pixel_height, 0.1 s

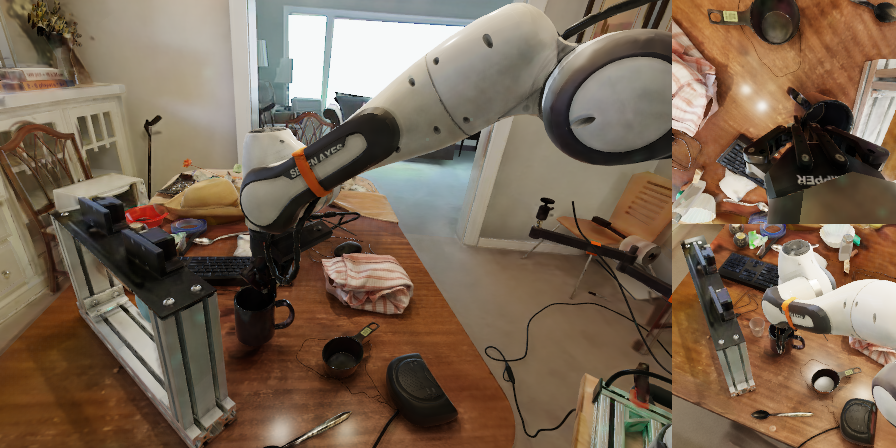R -105 457 578, 1 100 0, -63 0 -77, 7. Camera 572, 4 44 90, 100 -8 0

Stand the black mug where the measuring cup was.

R269293114500500500493
